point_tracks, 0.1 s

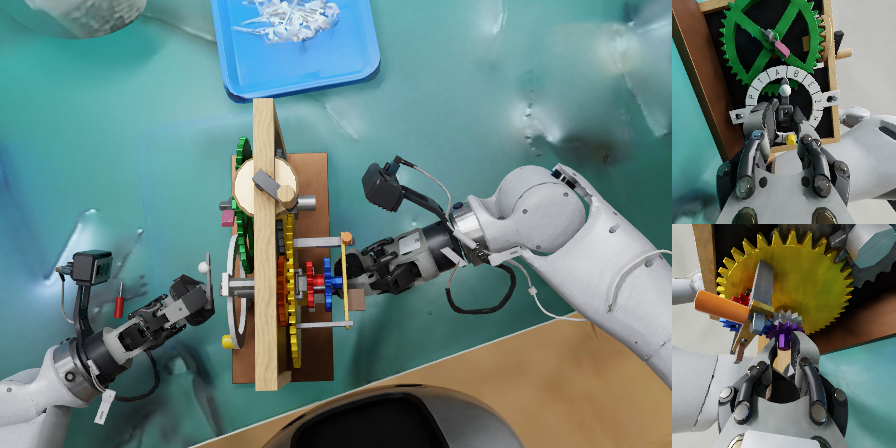R 7 73 819, -92 38 13, -3 -38 92, 18. L -163 86 818, 85 -53 1, 1 0 -100, 18. Camera 946, 0 -18 -98
0: (436.8, 247.9, 0.804)
1: (342.8, 293.4, 0.802)
2: (341.6, 278.6, 0.837)
10: (112.6, 350.5, 0.817)
11: (195.5, 298.0, 0.799)
12: (201.7, 294.8, 0.837)

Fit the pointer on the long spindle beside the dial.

0: (436.9, 247.9, 0.804)
1: (342.9, 292.7, 0.804)
2: (341.8, 279.3, 0.835)
10: (116.8, 350.4, 0.820)
11: (200.4, 296.7, 0.810)
12: (203.6, 295.0, 0.830)
